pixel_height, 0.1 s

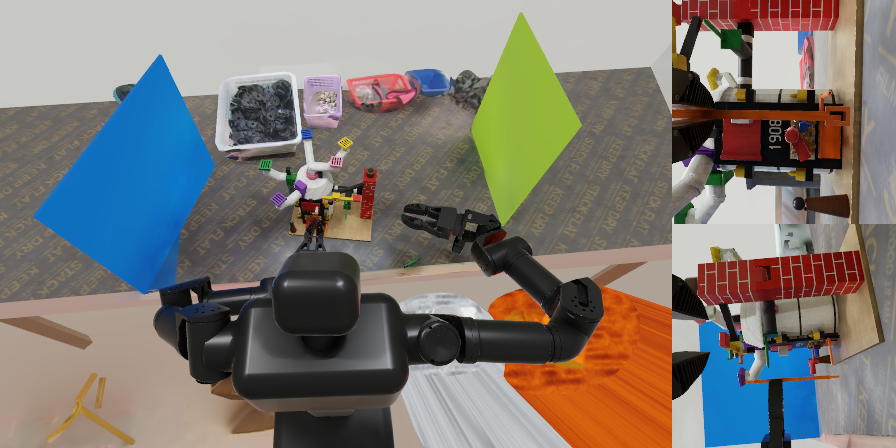R 202 973 583, -93 13 34, -35 -8 -93, 26. L -75 1029 570, 10 5 99, -100 1 10, 8. Camera 1178, -1 87 49, 100 1 0

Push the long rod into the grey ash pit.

R406214204500500500501 L319226150501501500492
